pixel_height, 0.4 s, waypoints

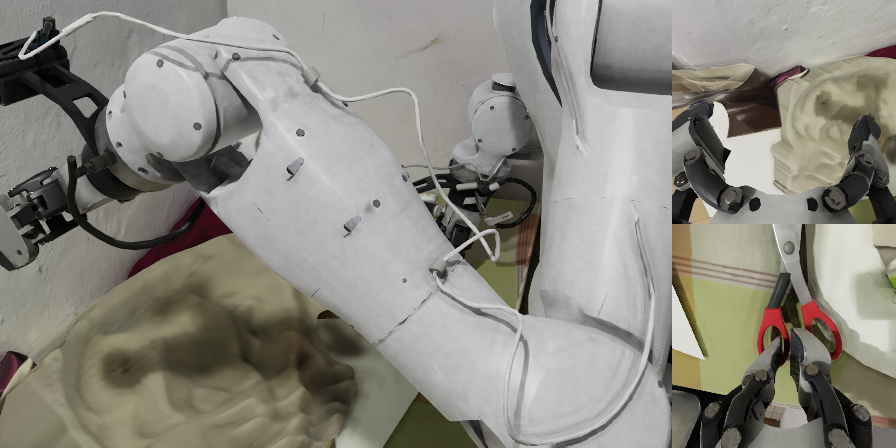R 152 646 1033, -27 96 0, 3 1 100, 6. L -245 342 635, -67 61 43, 55 1 84, 120. Camera 670, 0 49 87, 100 0 0

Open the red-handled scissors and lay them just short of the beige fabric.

R437270016501499500494
